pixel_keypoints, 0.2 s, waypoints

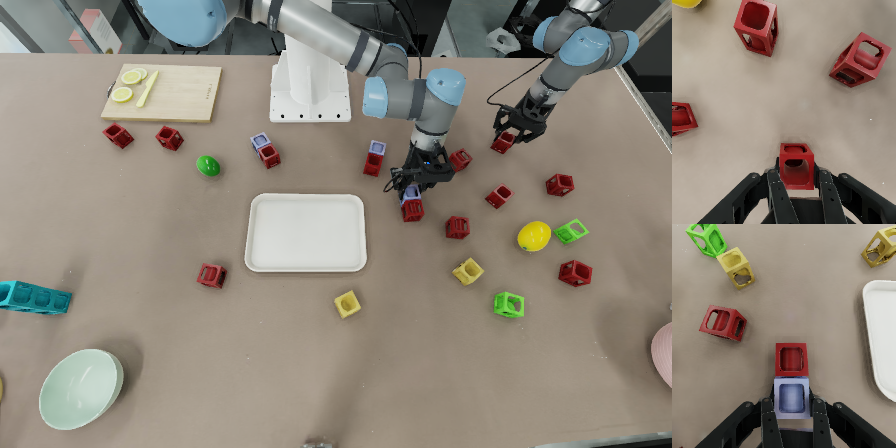R 206 -82 789, -3 62 79, -100 5 -8, 45. L 531 -263 887, -4 41 91, -84 -51 19, 45. Camera 700, 5 -41 -91

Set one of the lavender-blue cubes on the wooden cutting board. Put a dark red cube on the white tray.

R584406500577456498568457502 L692332500663373496671379504
